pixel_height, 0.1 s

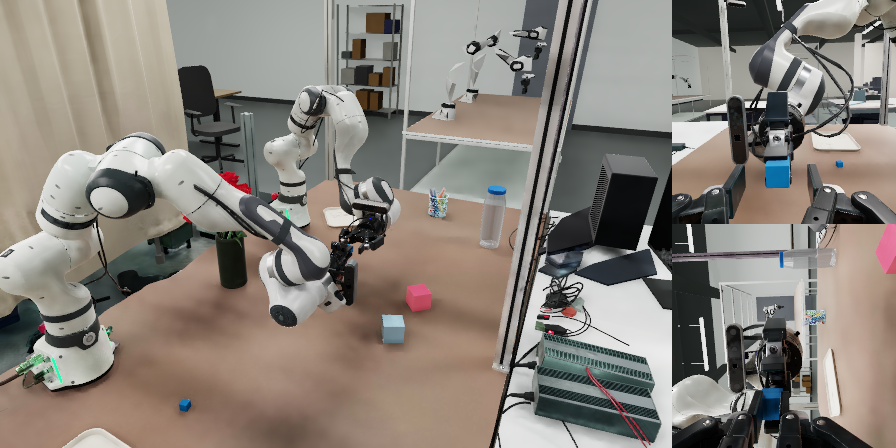R 34 620 1177, 44 0 90, -1 100 0, 19. L 45 621 1201, -44 0 -90, -90 0 44, 56. Camera 862, 0 41 91, 100 0 0

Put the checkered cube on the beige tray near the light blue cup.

R348252242500500500481 L351248241500500500460
